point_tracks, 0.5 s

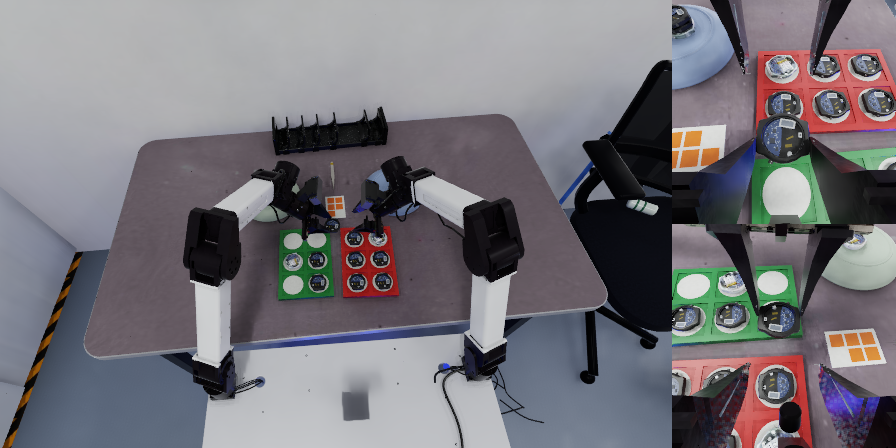R 56 -10 994, -69 39 62, 3 -83 55, 60. L -25 -1 1003, 71 40 57, -1 82 -57, 46. Camera 919, -1 -55 -83
0: (389.9, 201.8, 0.920)
1: (356.2, 232.4, 0.972)
2: (356.0, 208.6, 1.016)
10: (293.6, 205.2, 0.935)
11: (326.8, 233.7, 0.985)
12: (327.4, 214.3, 1.022)

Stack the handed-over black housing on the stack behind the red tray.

0: (383.8, 203.1, 0.920)
1: (350.4, 234.0, 0.971)
2: (350.4, 209.8, 1.016)
10: (296.2, 204.8, 0.934)
11: (329.4, 231.3, 0.988)
12: (329.8, 215.7, 1.018)
